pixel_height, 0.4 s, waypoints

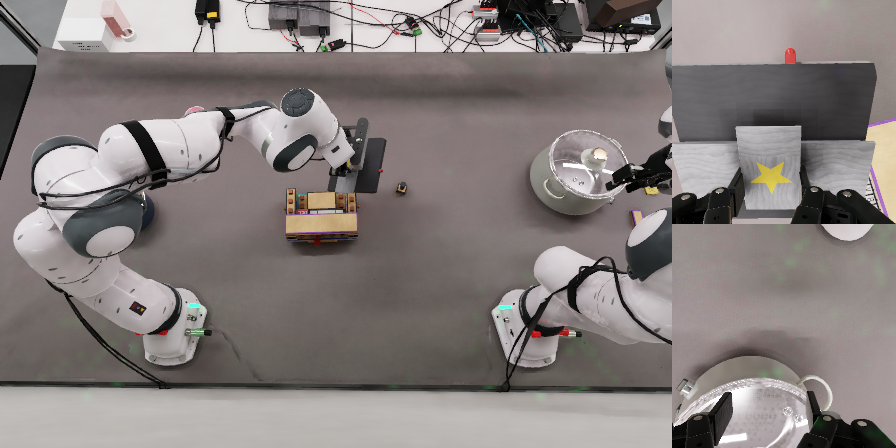R 759 973 456, -24 97 -3, -97 -24 0, 65. L 24 986 545, 31 94 12, -20 19 -96, 47. Camera 1214, -1 94 34, 100 1 0

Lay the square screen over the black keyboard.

R632200208500498495499 L342162224512523511459
